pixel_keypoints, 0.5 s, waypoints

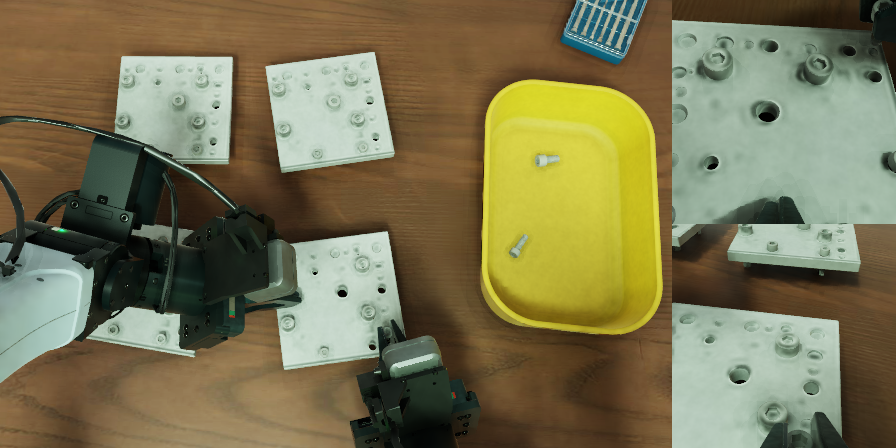R 48 102 645, -24 -76 60, 97 -24 8, 8. L -47 69 674, 79 20 58, 6 91 -40, 0. Camera 712, 2 -30 -95

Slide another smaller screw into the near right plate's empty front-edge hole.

R594864500537679498560669498 L327587511443633517442603517
